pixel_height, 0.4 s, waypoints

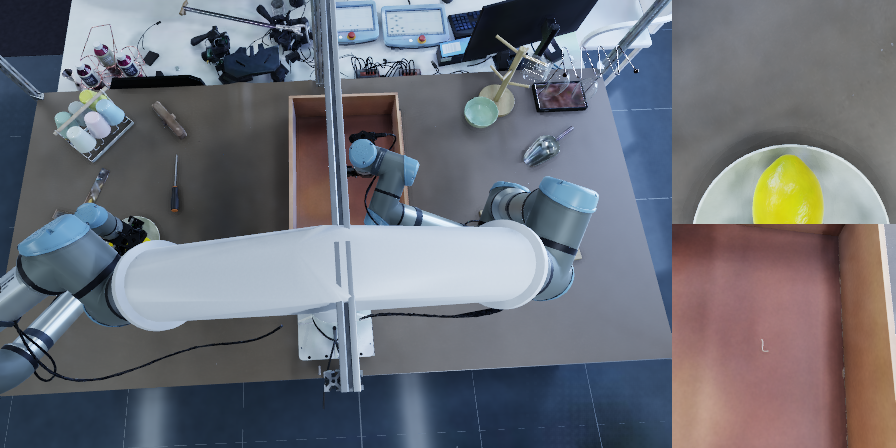R 106 1395 628, 13 96 24, 99 -15 5, 88. L -720 1530 422, 0 100 0, -46 0 -89, 87. Camera 1633, 0 95 31, 100 0 0

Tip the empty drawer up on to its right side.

R323180197506500509501 L135243103500500500499
